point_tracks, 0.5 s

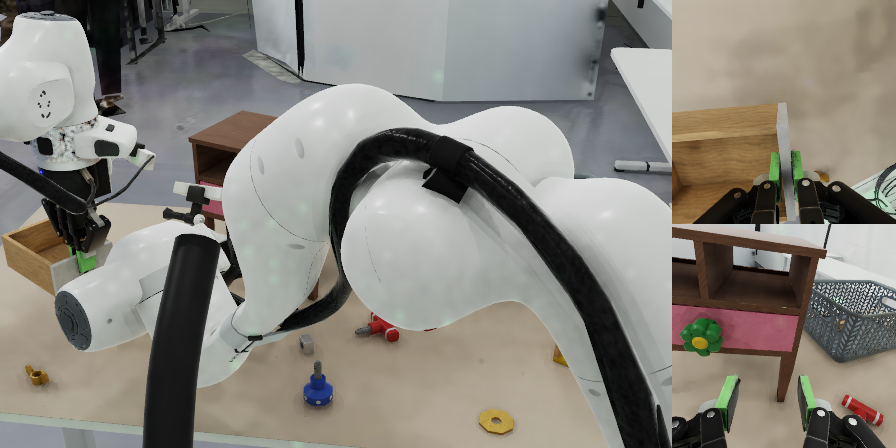R -105 31 1105, 51 -24 83, 86 16 -48, 50. L -358 52 1090, -2 89 46, 76 32 -57, 9. Camera 671, 0 -89 -46
0: (208.9, 269.7, 1.006)
1: (243.3, 241.6, 1.122)
2: (282.9, 250.3, 1.089)
10: (71.1, 183.8, 1.034)
11: (89.1, 264.4, 1.081)
12: (77.5, 257.3, 1.098)

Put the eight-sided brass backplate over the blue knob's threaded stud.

0: (289.6, 298.6, 0.936)
1: (321.7, 297.4, 1.055)
2: (363.9, 310.6, 1.015)
10: (111.2, 141.5, 1.006)
11: (120.4, 226.2, 1.053)
12: (124.2, 219.5, 1.071)
